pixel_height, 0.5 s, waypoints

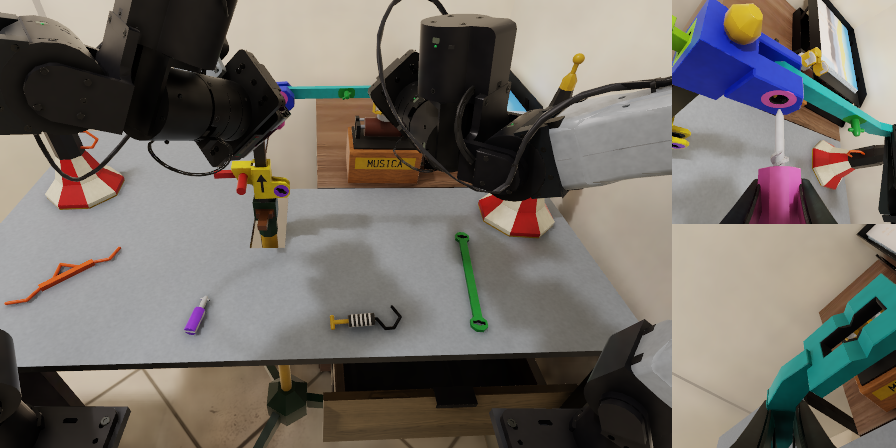R 83 206 508, -15 12 98, 68 73 2, 12. L -66 219 437, 39 45 80, 71 -70 4, 18. Camera 465, 2 66 75, 100 -3 0

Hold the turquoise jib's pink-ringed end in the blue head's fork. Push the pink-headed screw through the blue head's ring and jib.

R397084259500500500488 L275113247500500501482
